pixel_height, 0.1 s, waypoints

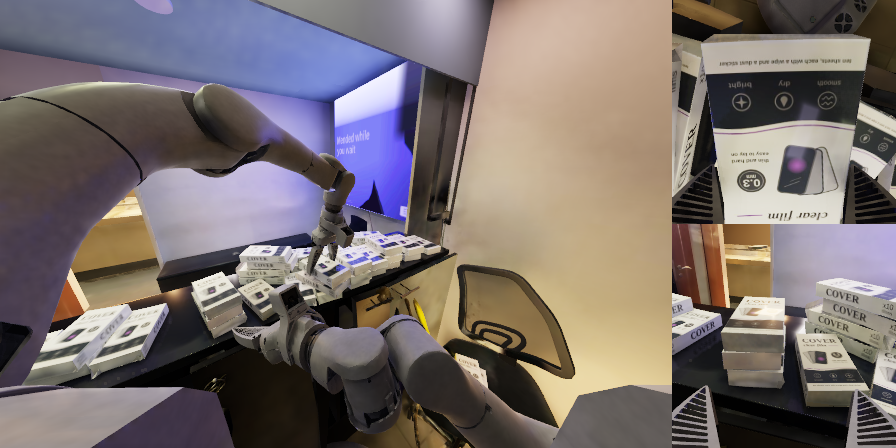R -191 367 378, -67 37 64, 69 0 72, 113. L -59 369 629, -20 96 18, -70 -1 -71, 104. Base. Camera 481, 0 31 95, 100 1 0

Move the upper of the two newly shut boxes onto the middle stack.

R262317113500500500501 L319258148502500500497 B500500500
